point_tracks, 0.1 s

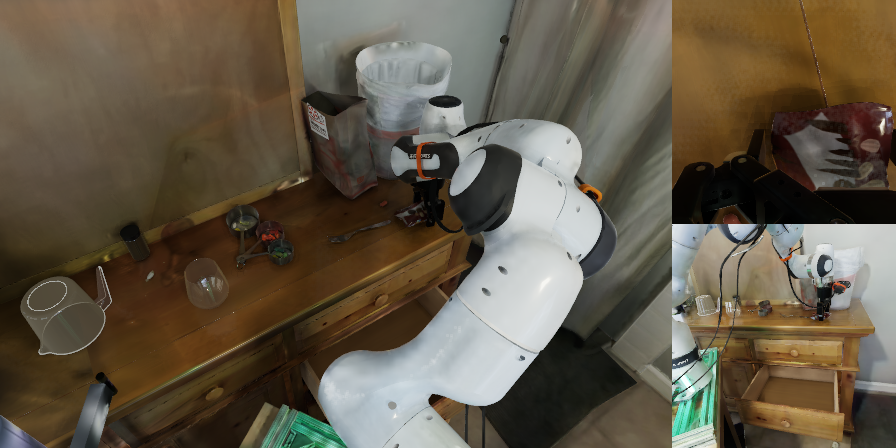R 233 -27 1191, 2 68 73, 26 70 -66, 87. Camera 860, -1 -69 -73
0: (429.5, 180.1, 1.103)
1: (415.8, 200.4, 1.226)
2: (431.4, 228.3, 1.155)

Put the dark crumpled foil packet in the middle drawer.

0: (429.7, 180.3, 1.103)
1: (416.0, 201.2, 1.225)
2: (431.1, 228.0, 1.156)
